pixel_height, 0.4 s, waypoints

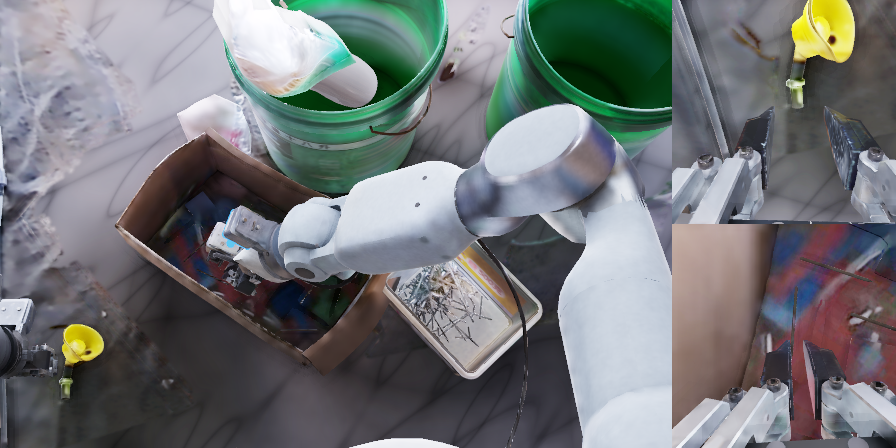R -173 1143 295, -50 86 7, 31 11 94, 10. L -421 1085 138, 0 100 0, 100 0 3, 33. Camera 1188, 0 95 32, 100 0 0

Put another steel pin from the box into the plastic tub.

R217274035499500499501 L043371104500500500499
